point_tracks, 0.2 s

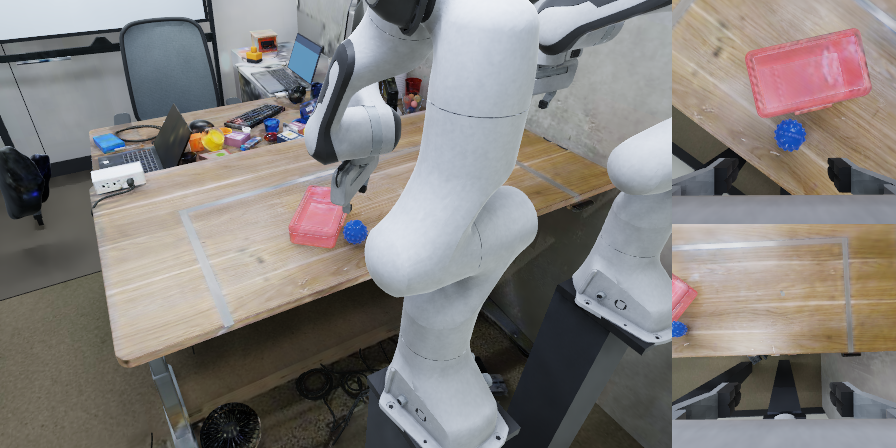R 452 -273 1066, 0 80 60, 89 -27 36, 78. L 45 -62 1067, 0 80 60, 42 -54 73, 78. Camera 727, 0 -80 -59
0: (543.5, 54.8, 0.994)
1: (513.5, 111.0, 1.049)
2: (544.7, 103.6, 1.084)
10: (356.4, 151.5, 0.995)
11: (363.2, 187.3, 1.102)
12: (346.8, 208.4, 1.031)

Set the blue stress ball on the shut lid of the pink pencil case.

10: (355.9, 160.8, 1.023)
11: (361.0, 194.9, 1.131)
12: (347.9, 216.4, 1.057)
